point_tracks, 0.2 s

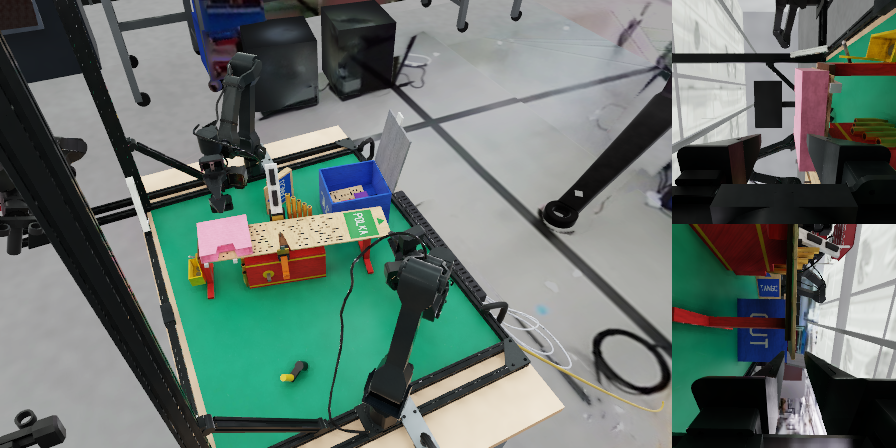R 145 36 1237, -52 -61 60, -1 -69 -72, 22. L -307 -55 1252, 25 71 -66, 0 68 73, 45. Camera 1052, 0 -70 -71
0: (421.3, 269.1, 1.165)
1: (391.7, 243.4, 1.252)
2: (392.9, 232.4, 1.221)
10: (214.9, 173.8, 1.331)
11: (220.8, 211.8, 1.275)
12: (216.4, 194.0, 1.228)

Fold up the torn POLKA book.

0: (416.8, 264.2, 1.176)
1: (387.9, 238.5, 1.262)
2: (388.9, 228.4, 1.234)
10: (214.9, 173.8, 1.331)
11: (220.8, 211.8, 1.276)
12: (216.4, 194.0, 1.228)
